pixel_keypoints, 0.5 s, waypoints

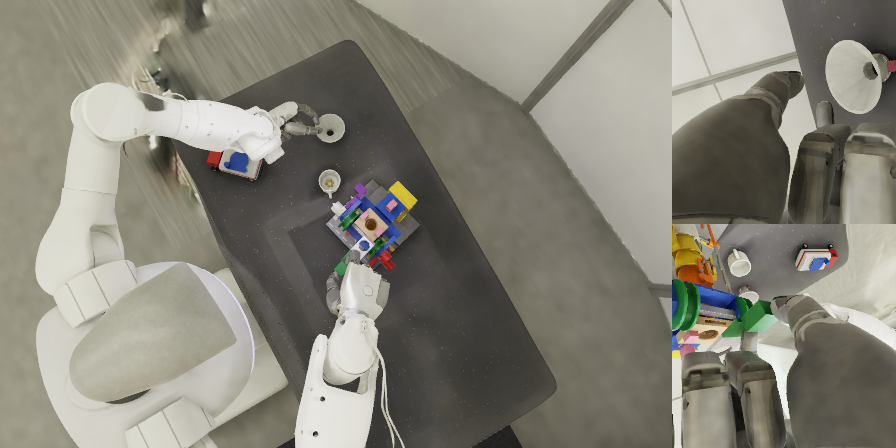R 12 93 964, -22 -15 96, -71 70 -6, 23, tips -47 -82 194, -44 -111 194, -23 -77 97, -4 -81 91, 15 -88 82. L -48 -262 1258, 79 24 56, -28 -68 68, 25, tips -43 81 196, -42 115 196, -21 75 100, -1 76 94, 18 83 84. Camera 1322, 0 -16 -99

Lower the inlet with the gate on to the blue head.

R512583565499553554492562555i500500500 L437320551472334546477341549
